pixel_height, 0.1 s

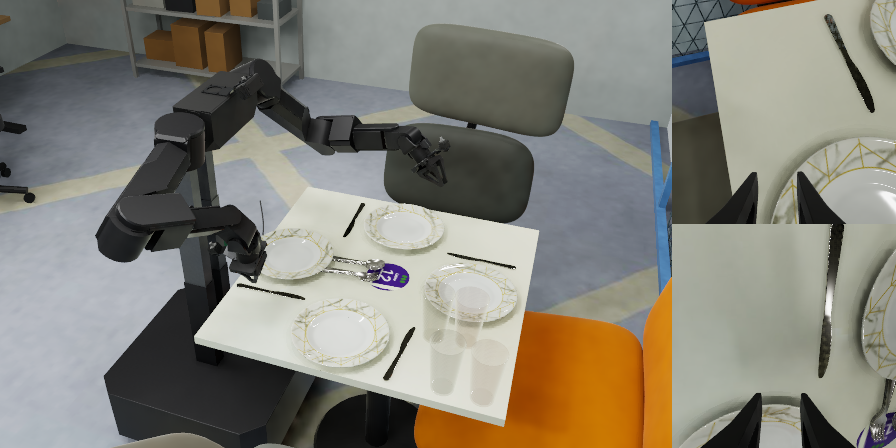R -209 1085 1348, 10 96 26, 29 -28 91, 23. L 331 1073 1801, 60 67 -43, -57 -1 -82, 22. Camera 1221, 0 56 83, 100 0 0

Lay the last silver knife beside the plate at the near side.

R255278137500499500501 L442182148500500500499
